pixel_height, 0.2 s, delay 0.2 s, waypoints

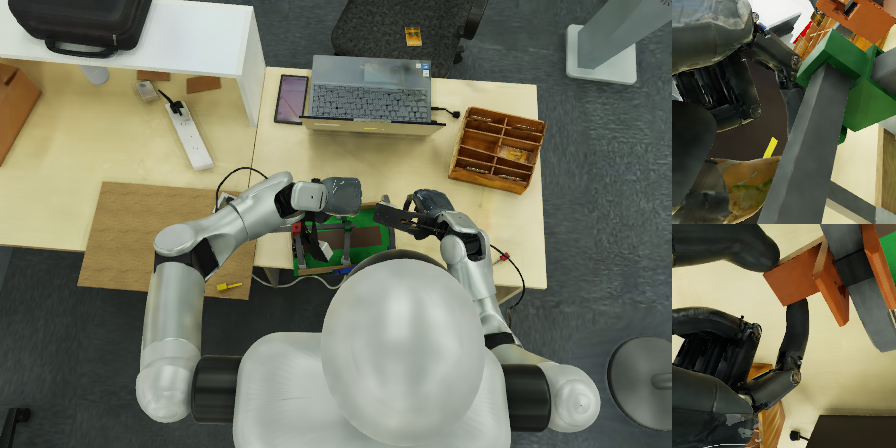R 167 1187 424, -36 93 -3, -7 0 100, 21, tips 28 113 124, 18 141 135, 2 107 74, -19 110 78, -39 109 74. L 13 1177 451, -5 89 46, -99 0 -10, 12, tips 56 -117 110, 55 -137 127, 28 -105 67, 7 -114 72, -12 -119 68. Camera 1323, 0 94 33, 100 0 0

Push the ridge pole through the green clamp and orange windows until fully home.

R406219137500501499479t499498501i500498499 L342207147500500500493t500500500i500499500
